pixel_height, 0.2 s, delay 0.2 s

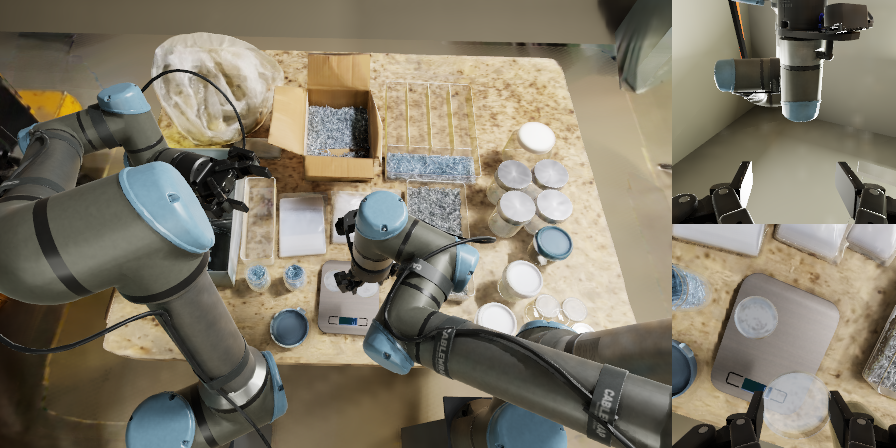R 73 878 301, 0 100 0, 95 0 32, 55. L -129 624 380, 84 -33 -43, 45 0 89, 70. Camera 1003, 1 89 45, 100 -1 0

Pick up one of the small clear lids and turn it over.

R346271151511516522459 L256190379500500500499
